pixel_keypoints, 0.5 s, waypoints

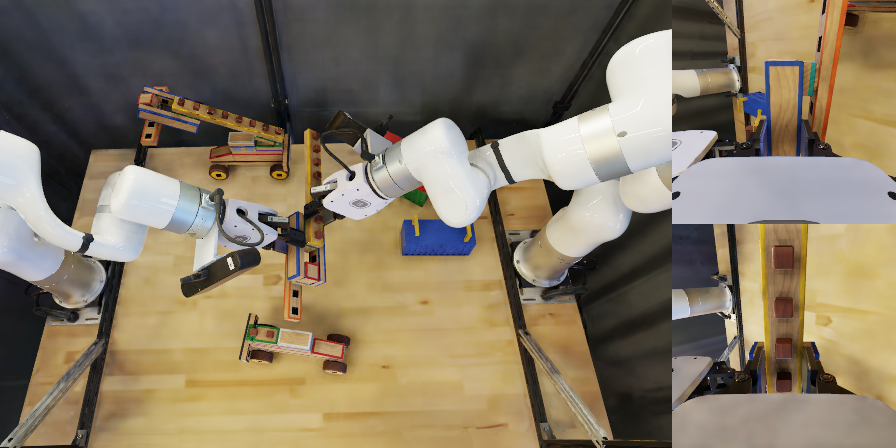R -35 -18 819, -69 34 64, 72 27 63, 31. L -80 33 795, 73 27 63, -68 35 64, 31. Camera 988, -2 -44 -90

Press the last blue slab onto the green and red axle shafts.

R528449503474482508490490498 L401503503447537507468520497
